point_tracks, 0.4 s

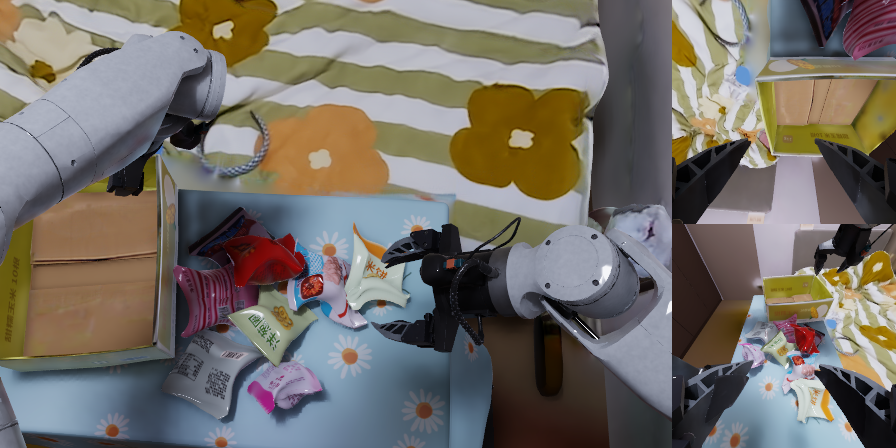R 65 87 803, -77 13 63, 12 -93 34, 78. L -309 -93 898, -52 26 81, 4 96 -28, 78. Camera 1037, 0 -34 -94
0: (474.3, 286.6, 0.728)
1: (384.2, 331.9, 0.787)
2: (391.6, 256.2, 0.820)
10: (138.5, 124.5, 0.800)
11: (113.4, 190.7, 0.884)
12: (117.3, 125.6, 0.911)

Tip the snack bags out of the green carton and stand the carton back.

0: (496.2, 282.9, 0.729)
1: (404.3, 327.1, 0.789)
2: (412.5, 251.5, 0.823)
10: (139.7, 125.3, 0.801)
11: (115.1, 191.9, 0.885)
12: (119.0, 126.5, 0.913)
